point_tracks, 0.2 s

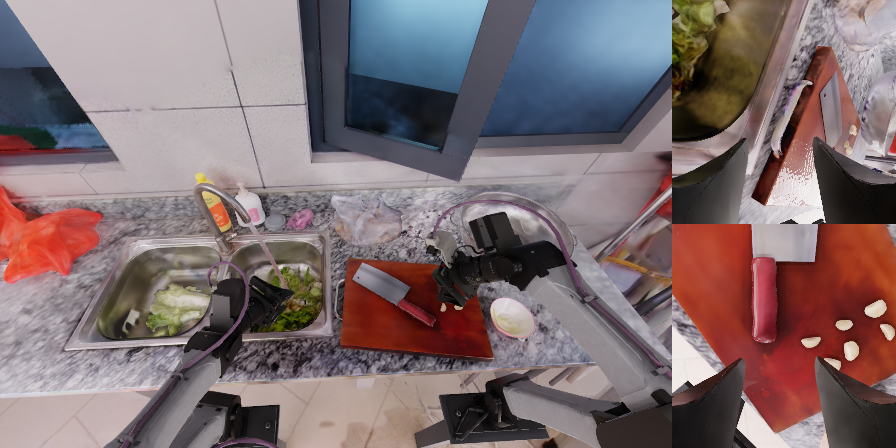R 268 160 689, -46 31 83, 58 -61 54, 53. L -139 202 750, 33 -21 92, 47 -81 -35, 49. Camera 802, -1 -67 -75
0: (488.6, 282.2, 0.588)
1: (438.8, 300.0, 0.669)
2: (449.6, 278.3, 0.708)
10: (258.6, 323.2, 0.639)
11: (289.9, 289.8, 0.738)
12: (279.4, 308.0, 0.762)

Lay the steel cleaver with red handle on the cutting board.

0: (489.4, 281.6, 0.587)
1: (439.1, 298.9, 0.667)
2: (449.9, 277.6, 0.706)
10: (258.7, 323.3, 0.639)
11: (290.0, 289.8, 0.738)
12: (279.4, 308.2, 0.762)
